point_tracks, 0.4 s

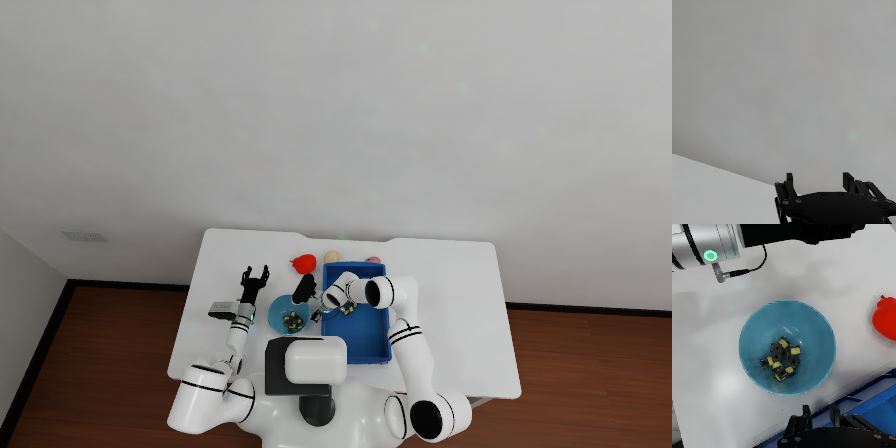R -67 298 1342, -25 38 89, 43 -78 45, 26. L -275 160 1391, 15 -80 58, 93 -9 -36, 62. Camera 1417, 1 -54 -84
0: (323.9, 305.1, 1.235)
1: (313.1, 318.2, 1.332)
2: (319.2, 306.2, 1.353)
10: (248.0, 300.7, 1.322)
11: (267.6, 268.9, 1.377)
12: (247.6, 270.1, 1.406)

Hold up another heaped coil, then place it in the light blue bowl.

0: (338.1, 300.1, 1.241)
1: (327.3, 313.1, 1.339)
2: (332.5, 300.4, 1.359)
